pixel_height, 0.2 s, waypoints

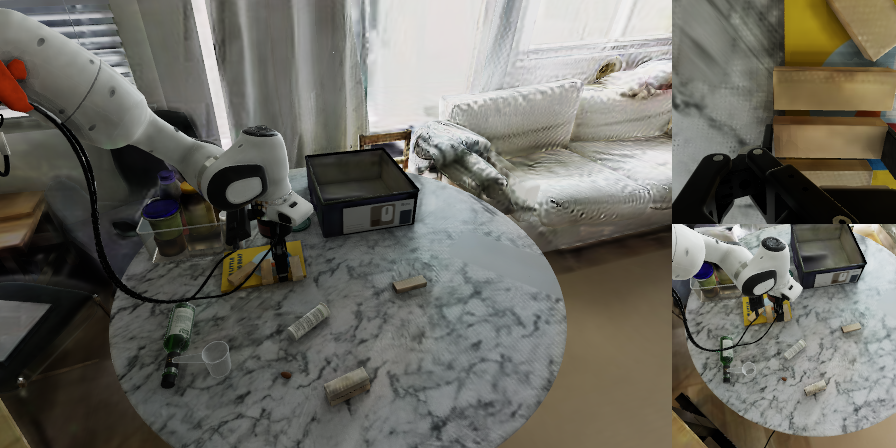R -143 587 660, -1 100 0, -22 0 97, 75. Camera 602, -1 57 82, 100 2 0

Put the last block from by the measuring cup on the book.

R282269015499500499512
